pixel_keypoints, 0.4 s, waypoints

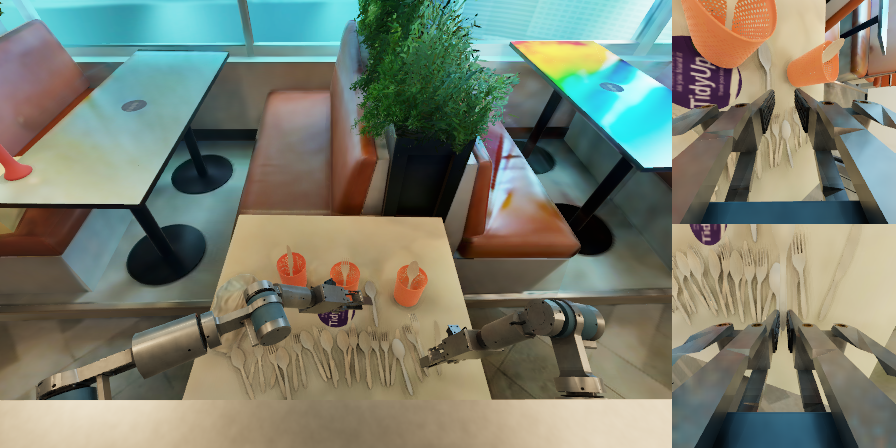R 226 343 793, -30 54 78, 95 11 28, 9. L 74 217 874, 62 24 75, 75 -45 -48, 26. Base. Camera 917, 0 -66 -75

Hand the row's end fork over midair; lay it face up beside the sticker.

R616681480570686467576689470 L469619459518615416506628436 B500500500
